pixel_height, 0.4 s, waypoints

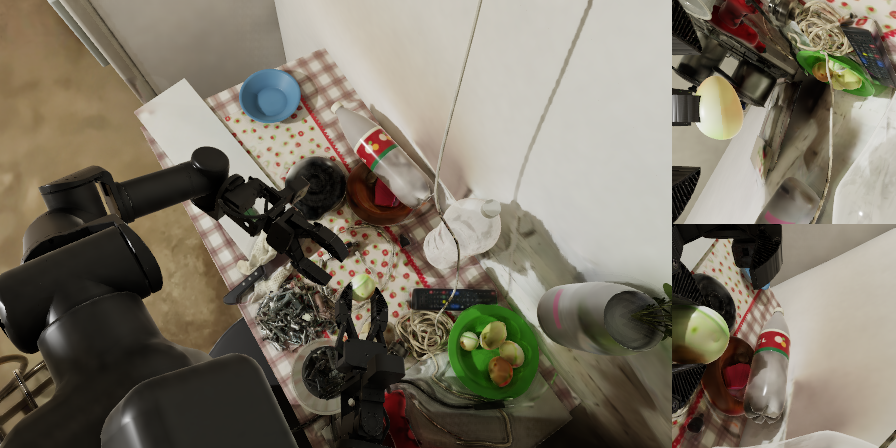R 50 844 97, 4 34 94, 95 29 -15, 45. L 3 840 137, 79 6 -61, 34 -88 34, 88. Camera 1063, 0 96 27, 100 0 0

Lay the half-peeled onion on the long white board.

R361291219500500500455 L361288217499499500501
